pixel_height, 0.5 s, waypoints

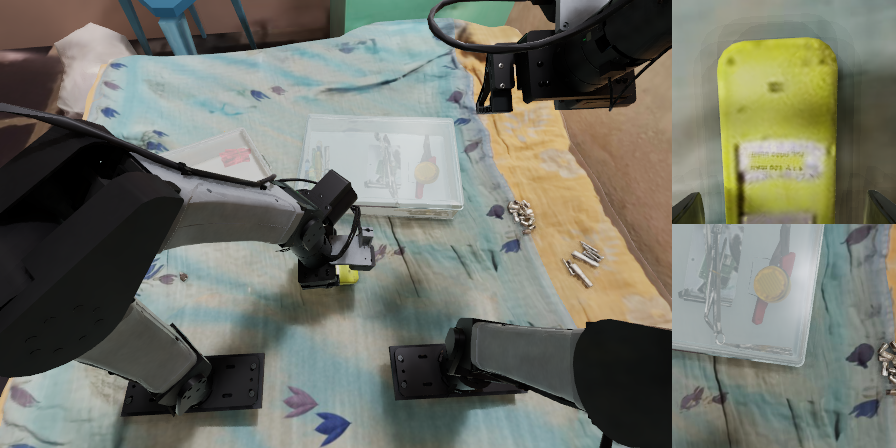R 233 257 319, -2 88 47, 100 -1 7, 98. L -8 582 225, 22 97 4, 5 3 -100, 61. Camera 603, 1 87 49, 100 -1 0

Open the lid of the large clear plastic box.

R523101346 L327240116525502502500
